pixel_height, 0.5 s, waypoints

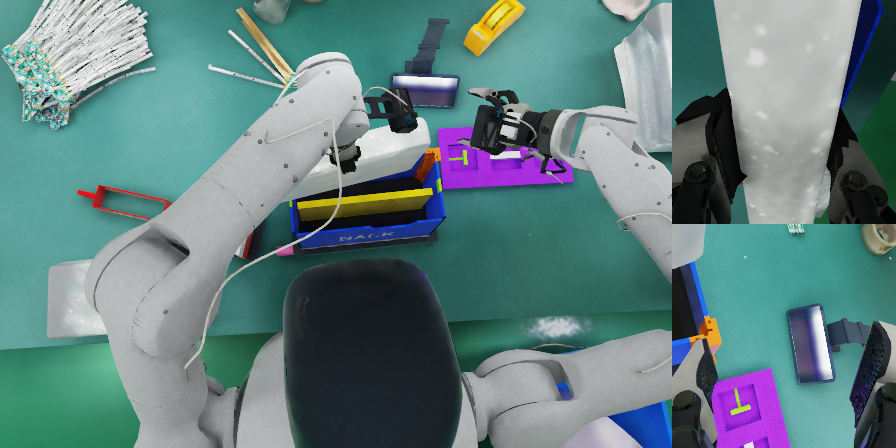R 240 954 352, -75 55 37, 19 -36 91, 84. L 15 893 265, 9 100 2, 27 0 -96, 46. Camera 1279, 0 99 16, 100 0 0

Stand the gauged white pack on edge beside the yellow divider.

R482110338506503513499 L363153384499513498479
